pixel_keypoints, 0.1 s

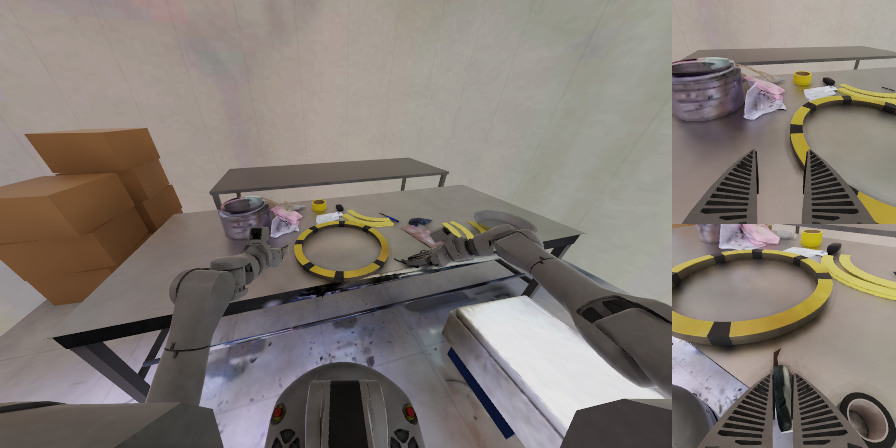R 320 158 838, -55 33 77, 67 -38 64, 21. L -223 93 743, 0 -5 100, 100 -1 -1, 59. Base. Camera 580, -1 -87 -50

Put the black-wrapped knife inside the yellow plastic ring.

R600546499572557504574553493 L431546500455536500431536500 B500500500
